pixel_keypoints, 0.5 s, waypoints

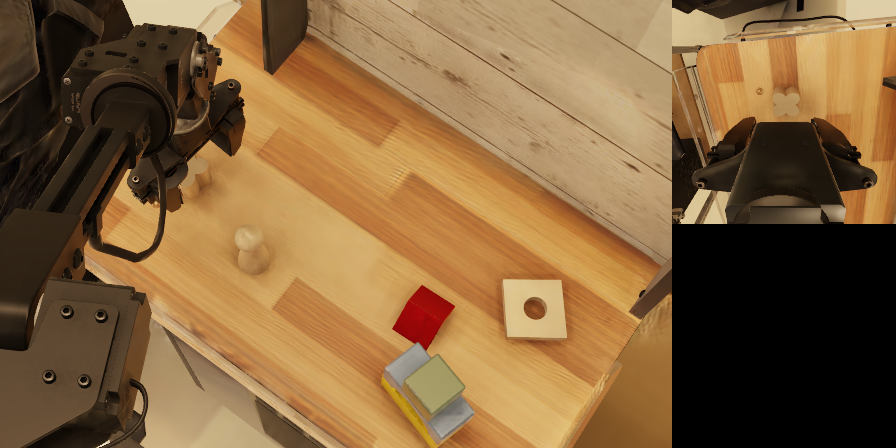R -99 -41 766, -1 34 94, 66 -70 26, 51. Camera 767, 0 -33 -94

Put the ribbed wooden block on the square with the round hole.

R323281518312451515384343516
